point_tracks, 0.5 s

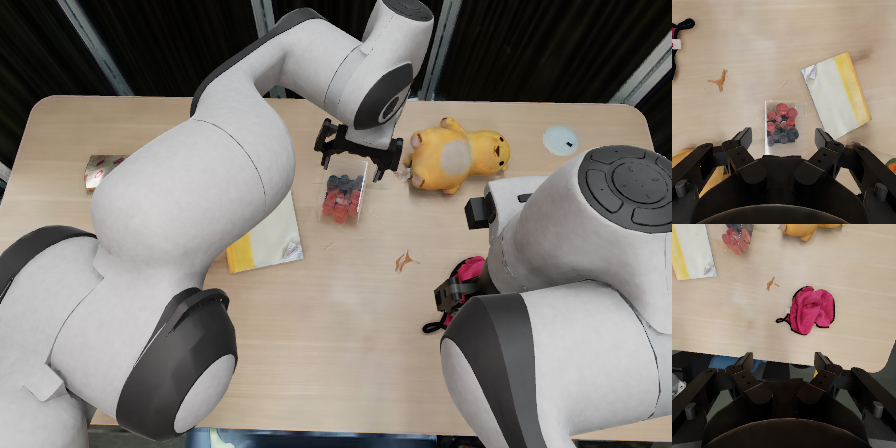R 191 99 598, 1 38 93, 99 -10 3, 85. L 27 -97 859, -19 53 83, -97 -24 -6, 85. Camera 904, -1 -38 -93
0: (520.4, 276.5, 0.487)
1: (446.3, 306.9, 0.597)
2: (528.3, 298.1, 0.600)
10: (367.2, 123.8, 0.759)
11: (323.1, 163.1, 0.856)
12: (379.0, 177.7, 0.862)

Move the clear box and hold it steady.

0: (520.8, 276.1, 0.487)
1: (446.5, 306.5, 0.597)
2: (528.6, 297.8, 0.599)
10: (365.2, 125.8, 0.790)
11: (323.2, 163.6, 0.886)
12: (377.3, 177.2, 0.893)
